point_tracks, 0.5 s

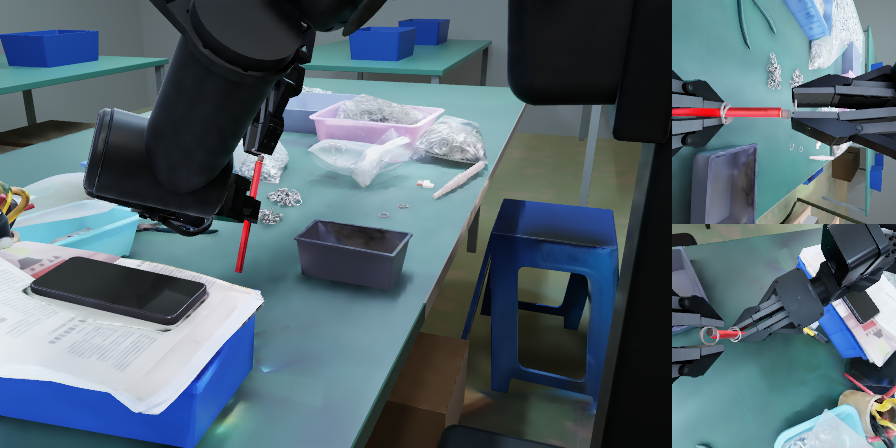R -107 -113 893, -16 98 -14, -69 -1 72, 19. L -121 -17 871, 30 18 94, 94 12 -32, 10. Camera 389, 0 -94 -35
0: (274.8, 62.9, 0.910)
1: (268.2, 142.4, 0.879)
2: (251.4, 144.6, 0.907)
10: (203.9, 191.7, 0.759)
11: (257.0, 212.9, 0.867)
12: (237.6, 210.4, 0.876)

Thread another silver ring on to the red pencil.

0: (275.3, 69.4, 0.908)
1: (266.3, 149.6, 0.882)
2: (254.4, 151.0, 0.901)
10: (203.5, 192.1, 0.759)
11: (253.3, 213.2, 0.868)
12: (240.3, 211.6, 0.874)
